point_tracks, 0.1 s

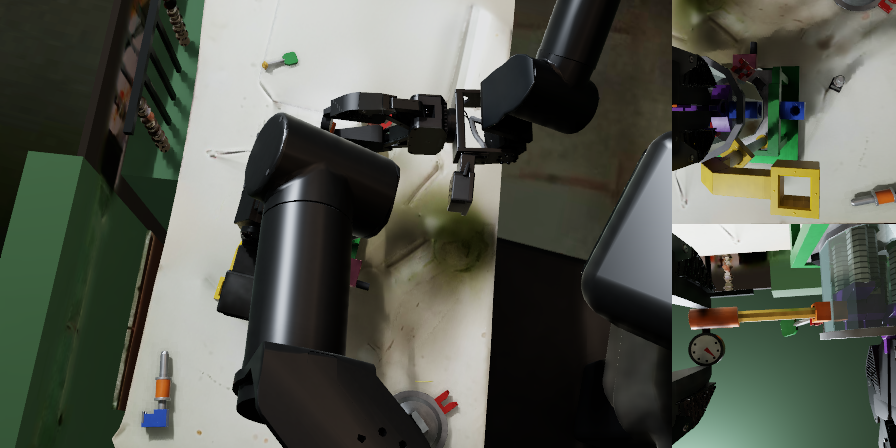R -10 -141 1004, -100 -1 3, -2 -35 -93, 52. L -59 22 924, 2 24 97, -97 -24 8, 5. Camera 1105, 0 -30 -96
0: (414.2, 124.8, 1.000)
1: (329.8, 136.2, 1.037)
2: (328.2, 111.5, 0.970)
10: (281.8, 218.4, 0.808)
11: (281.1, 238.5, 0.925)
12: (299.7, 243.2, 0.923)

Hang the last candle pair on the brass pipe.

0: (414.2, 124.9, 1.000)
1: (329.7, 134.0, 1.031)
2: (328.4, 114.1, 0.977)
10: (282.0, 219.7, 0.814)
11: (283.0, 240.1, 0.932)
12: (297.6, 243.8, 0.930)
